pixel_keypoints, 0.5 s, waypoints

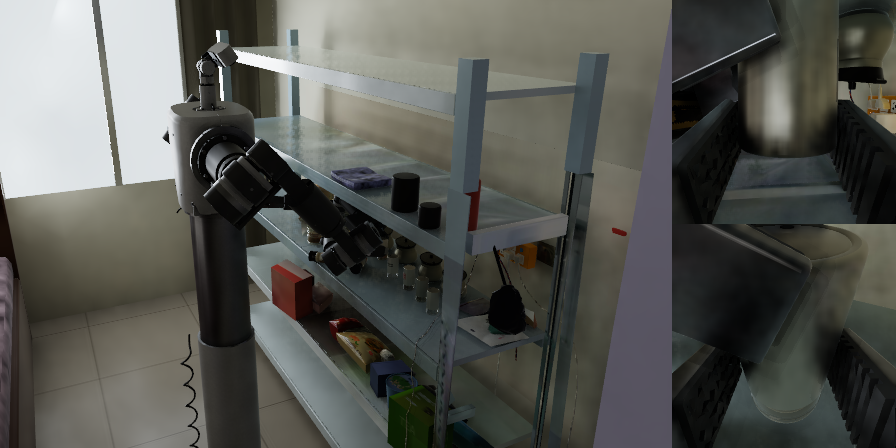R 162 93 2148, 66 11 74, 72 17 -67, 40. L 164 53 2151, 51 57 -65, 85 -19 50, 39. Camera 904, 0 -94 -34

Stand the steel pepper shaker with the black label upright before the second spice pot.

R523533501539536499549540502 L525491504550515505534522503
